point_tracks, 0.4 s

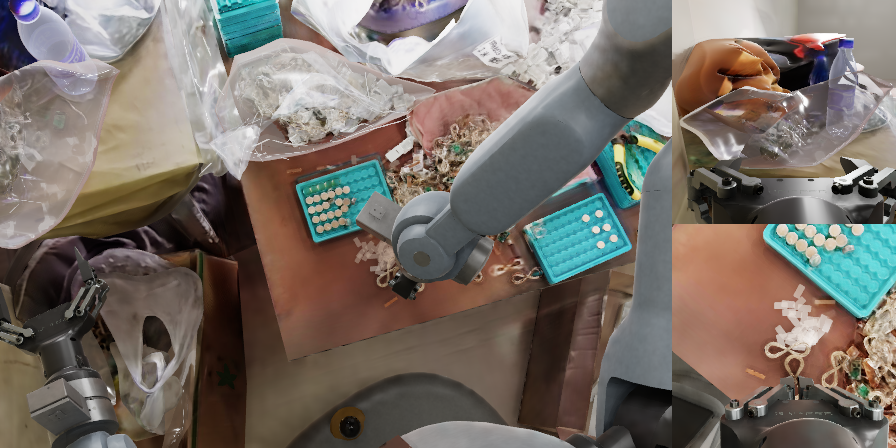R 109 80 1121, 0 23 97, 55 -81 19, 5. L -384 51 980, -42 -77 48, 90 -41 12, 103. Camera 1117, 0 -24 -97
0: (418.7, 263.8, 1.004)
1: (405.7, 286.0, 1.118)
2: (414.8, 271.9, 1.123)
10: (59.0, 343.2, 0.923)
11: (81.6, 243.8, 0.987)
12: (-9.6, 284.2, 0.973)

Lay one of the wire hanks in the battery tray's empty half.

0: (411.1, 231.9, 0.963)
1: (399.4, 257.7, 1.078)
2: (407.0, 244.1, 1.082)
